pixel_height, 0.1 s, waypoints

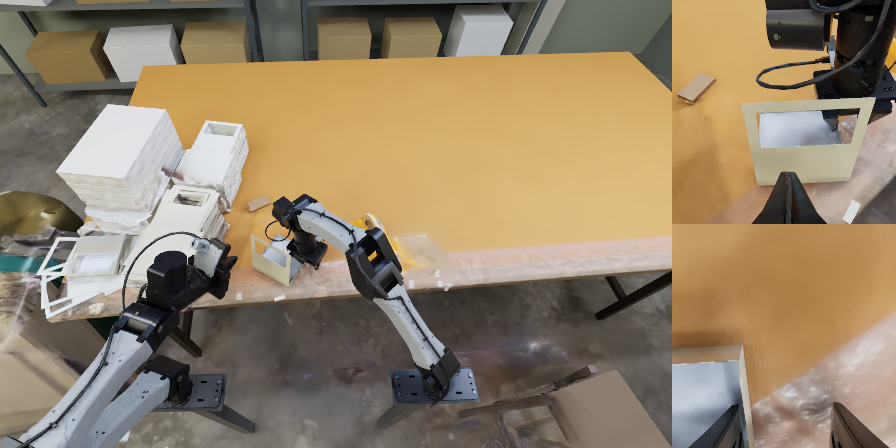R -52 930 500, 7 100 -7, 86 -10 -50, 43. L -229 747 406, 47 44 76, 85 1 -53, 0. Camera 947, 2 82 57, 100 -3 0

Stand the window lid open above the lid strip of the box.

R305257038505499506517 L232261200501500499500
